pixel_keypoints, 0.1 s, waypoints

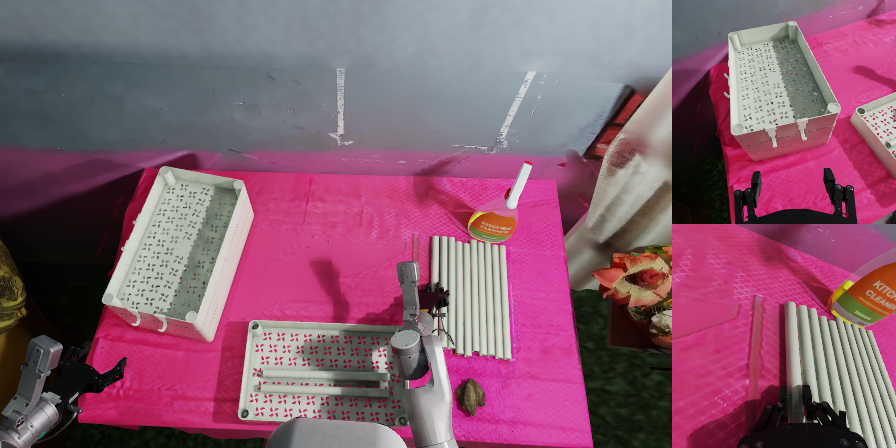R 233 155 1221, 34 -42 84, 90 -12 -43, 17. L -434 248 944, 29 -39 87, 92 35 -15, 70. Camera 1177, 0 -46 -89

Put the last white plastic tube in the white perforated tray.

R587639499592597497601595503
